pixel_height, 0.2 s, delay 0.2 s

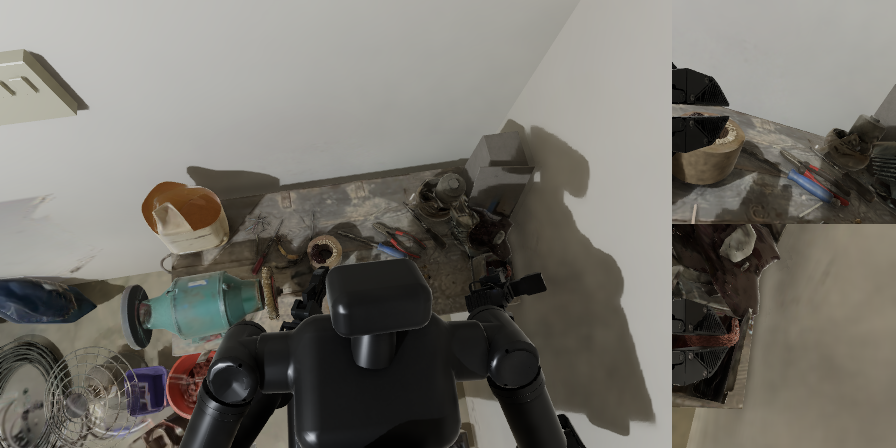R 475 1271 276, 47 78 41, 34 26 -90, 10. L -37 1227 280, 31 30 90, 33 85 -40, 10. Camera 1377, 0 95 33, 100 0 0

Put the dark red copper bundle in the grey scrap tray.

R503277104500500500524 L325272150500500500501
